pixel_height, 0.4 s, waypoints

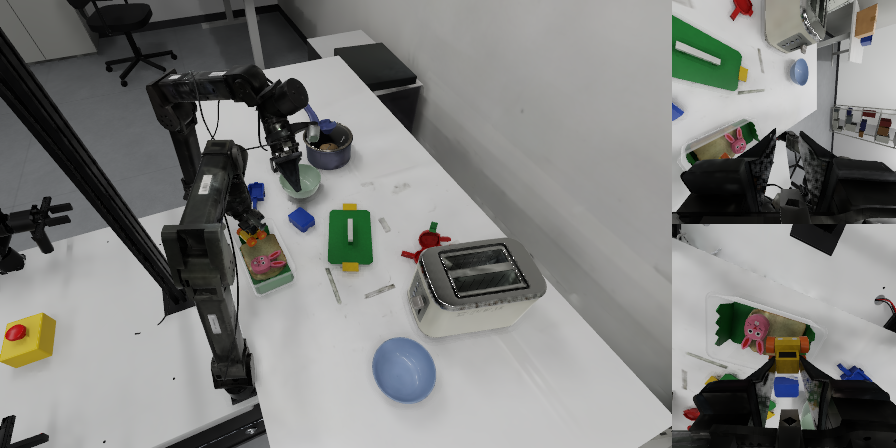R -226 679 541, 3 100 2, -71 1 71, 29. L -89 525 533, 31 67 -67, 16 -73 -66, 31. Camera 798, 0 78 63, 100 0 0

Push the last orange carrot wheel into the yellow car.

R252236082501500500471 L296188271500500499499
